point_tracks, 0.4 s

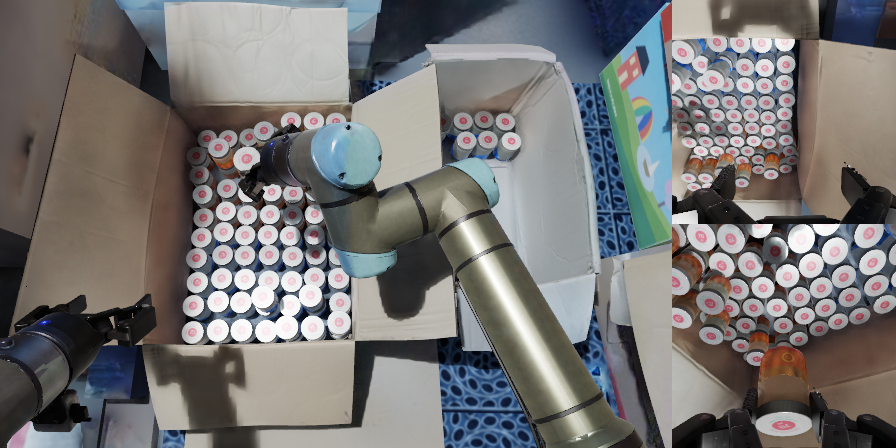R -142 -104 779, -52 -8 85, -51 83 -23, 46. L -306 108 628, 2 -23 97, -100 0 2, 88. Camera 1073, -1 -27 -96
0: (283.4, 161.2, 0.677)
1: (264.5, 149.0, 0.786)
2: (243.7, 179.4, 0.771)
10: (64.8, 342.6, 0.511)
11: (78.6, 300.8, 0.629)
12: (155.0, 301.4, 0.627)

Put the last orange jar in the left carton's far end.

0: (264.9, 157.0, 0.768)
1: (257.1, 149.9, 0.880)
2: (246.6, 157.6, 0.875)
